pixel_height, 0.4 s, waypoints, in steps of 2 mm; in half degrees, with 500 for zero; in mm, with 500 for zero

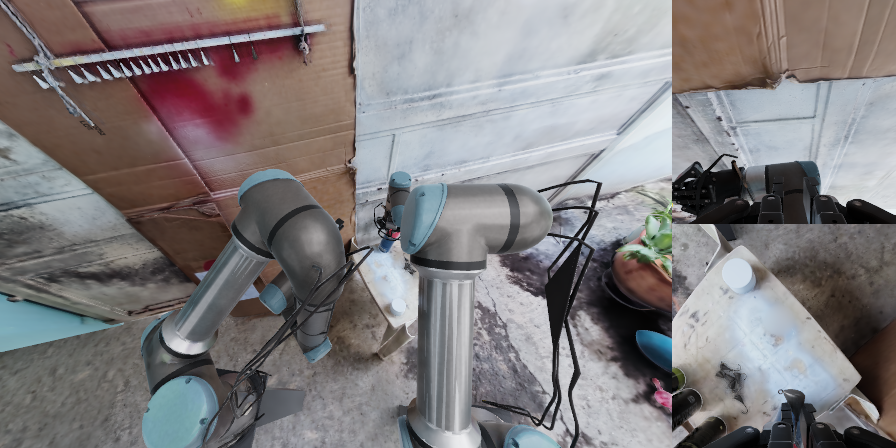R 191 892 575, 0 100 -6, -95 2 31, 11. L -24 625 442, 59 2 80, 7 -100 -3, 20. Camera 1214, -5 81 58, 100 6 0

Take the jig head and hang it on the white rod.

R371218223504411503490 L352233252497504492499
